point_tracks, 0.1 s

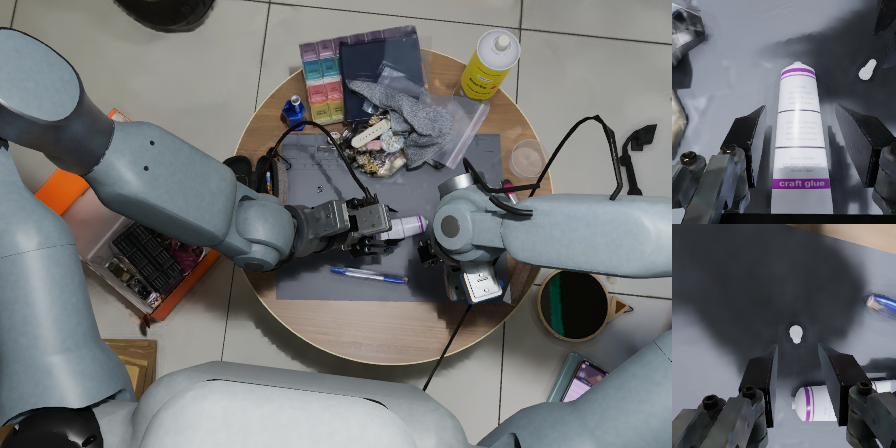R 171 53 1022, 1 18 98, -96 27 -4, 29. L 102 4 1031, 70 -3 71, 21 96 -16, 46. Camera 1064, 0 -17 -99
0: (450.8, 245.4, 0.904)
1: (451.9, 251.5, 1.023)
2: (424.1, 259.5, 1.021)
10: (347.8, 228.6, 0.945)
11: (400.8, 245.2, 1.025)
12: (392.1, 207.5, 1.036)

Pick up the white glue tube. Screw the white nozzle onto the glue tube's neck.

0: (450.8, 245.6, 0.904)
1: (452.0, 251.7, 1.023)
2: (424.1, 259.7, 1.021)
10: (348.5, 227.9, 0.946)
11: (401.4, 245.8, 1.027)
12: (392.0, 205.3, 1.038)
